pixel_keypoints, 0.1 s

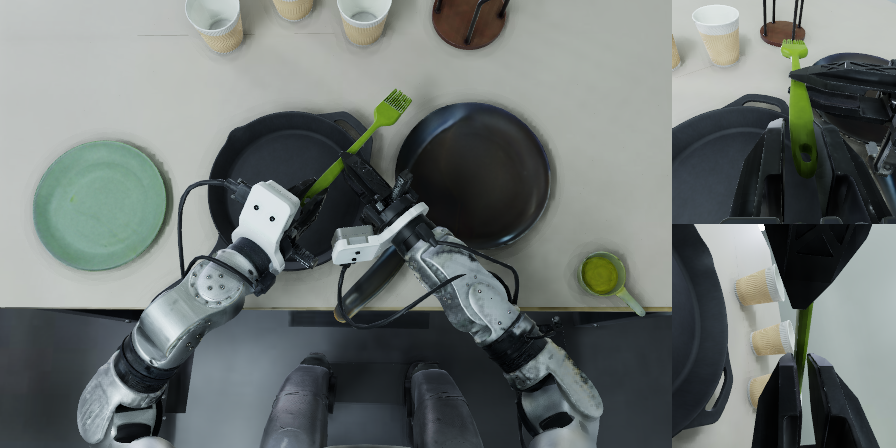R 15 -73 770, -64 -73 24, 14 -42 -90, 6. L -22 -39 749, 58 -65 49, 80 56 -20, 13. Camera 865, -3 -20 -98

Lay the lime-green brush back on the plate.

R581519500509425517516390483 L414554498489457499476443496
